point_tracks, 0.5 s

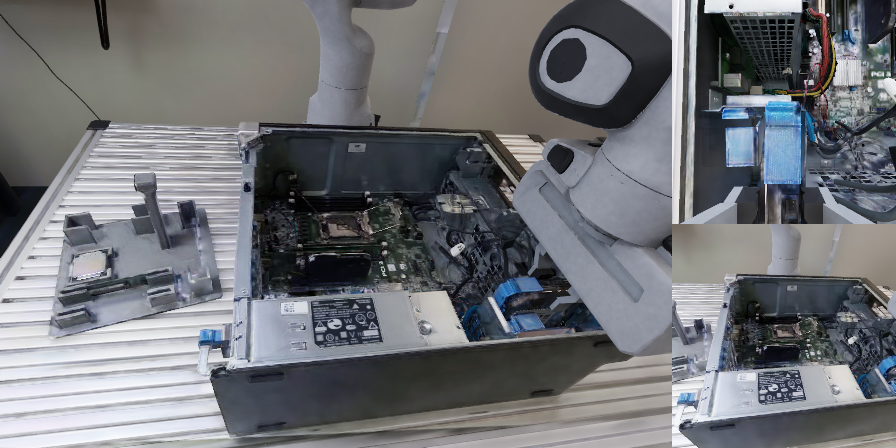R 234 68 390, -15 71 69, -14 -70 70, 22. Camera 477, 11 -71 -69
0: (627.6, 203.8, 0.308)
1: (560.9, 302.5, 0.376)
2: (539.6, 271.2, 0.405)

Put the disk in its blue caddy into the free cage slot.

0: (615.5, 216.4, 0.317)
1: (549.3, 301.6, 0.393)
2: (539.7, 286.6, 0.407)
